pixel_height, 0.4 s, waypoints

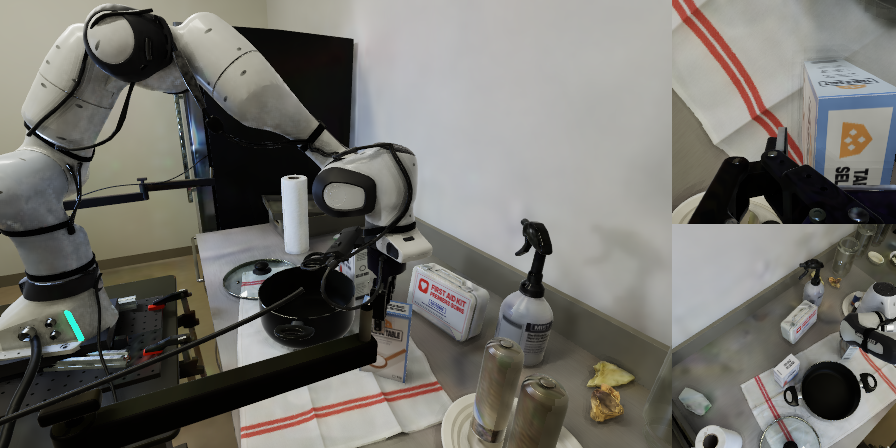R 94 427 572, -1 100 -1, 32 1 95, 75. Camera 564, 0 36 93, 100 0 0

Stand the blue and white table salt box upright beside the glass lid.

R386320132501500500439
